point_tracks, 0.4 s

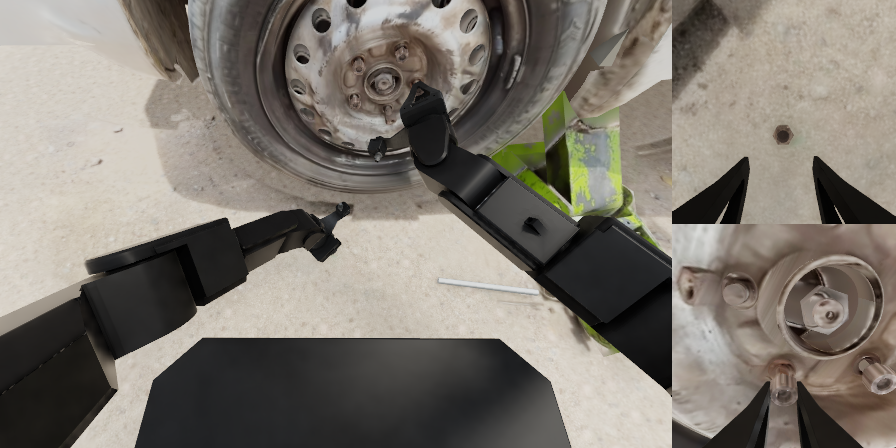R 149 -234 531, -3 -88 48, -49 -41 -77, 19. L -23 53 780, 29 26 92, 63 67 -39, 49. Base. Camera 761, 0 -50 -87
0: (432.0, 142.3, 0.473)
1: (422.8, 100.1, 0.546)
2: (416.6, 83.5, 0.516)
10: (310.3, 233.6, 0.669)
11: (335.5, 253.6, 0.766)
12: (319.1, 235.3, 0.793)
base: (0.000, 0.000, 0.000)

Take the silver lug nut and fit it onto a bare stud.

0: (431.3, 140.5, 0.476)
1: (420.5, 98.6, 0.548)
2: (421.1, 83.0, 0.520)
10: (310.3, 233.5, 0.669)
11: (335.7, 253.7, 0.766)
12: (319.0, 235.0, 0.793)
